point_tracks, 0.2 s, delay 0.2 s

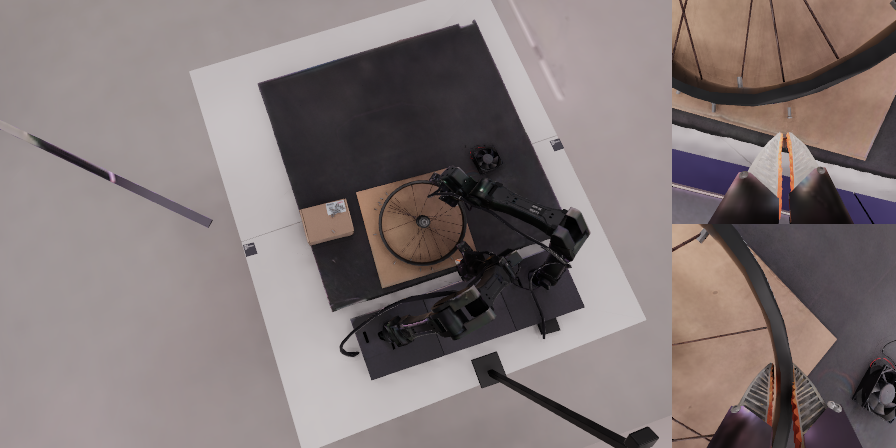R 391 -130 1242, -13 -20 97, 51 -85 -10, 14. L 445 139 1241, -22 -8 97, 85 -50 15, 5. Camera 1303, 0 -19 -98
0: (460.0, 191.5, 1.126)
1: (441.4, 192.0, 1.244)
2: (446.5, 184.0, 1.241)
10: (479.5, 269.1, 1.124)
11: (461.5, 260.6, 1.243)
12: (456.1, 264.2, 1.239)

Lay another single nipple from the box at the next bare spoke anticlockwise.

0: (459.4, 191.3, 1.125)
1: (441.1, 191.4, 1.243)
2: (445.5, 184.4, 1.240)
10: (490.3, 263.5, 1.126)
11: (470.4, 250.2, 1.239)
12: (466.2, 253.7, 1.238)
